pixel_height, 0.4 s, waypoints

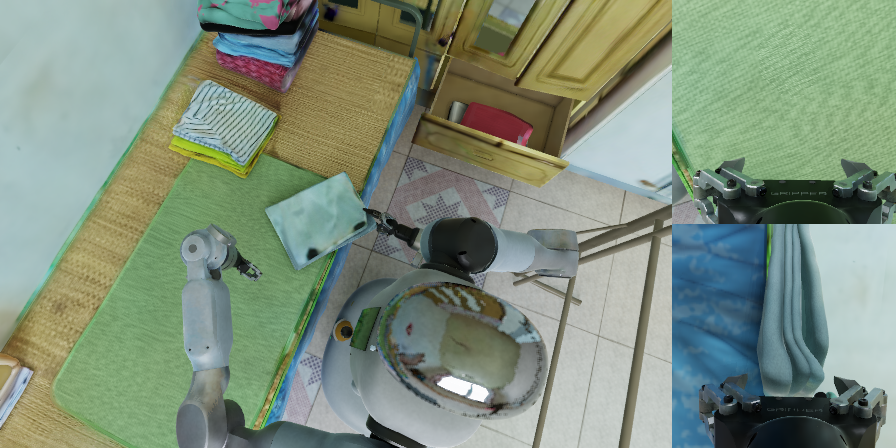R 89 1208 420, -90 2 44, -2 -100 0, 94. L -257 1118 238, 12 98 12, -74 1 68, 103. Camera 1233, 0 95 30, 100 0 0

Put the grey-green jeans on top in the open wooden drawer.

R358212026501500502499 L248262118500500500500
